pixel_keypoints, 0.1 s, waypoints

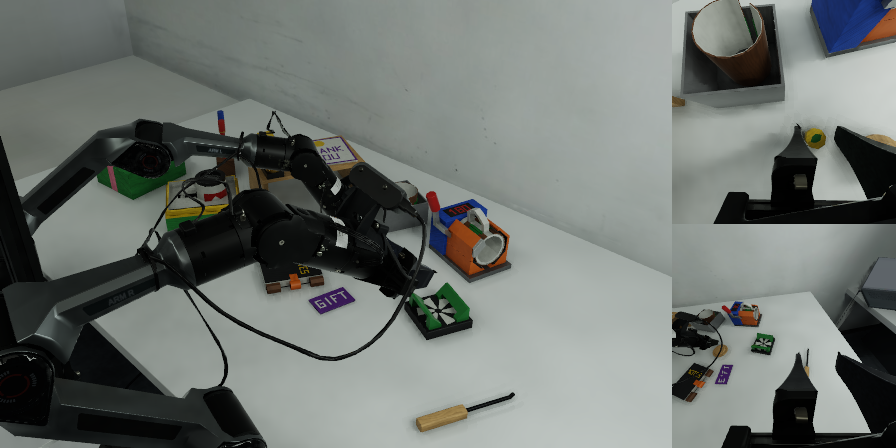R 89 50 795, 71 22 67, 53 45 -72, 46. L 54 29 1273, 50 66 56, 23 53 -82, 46. Camera 738, -1 -84 -54

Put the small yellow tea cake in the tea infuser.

R504530498556541501592584497 L497459501531535505524512497
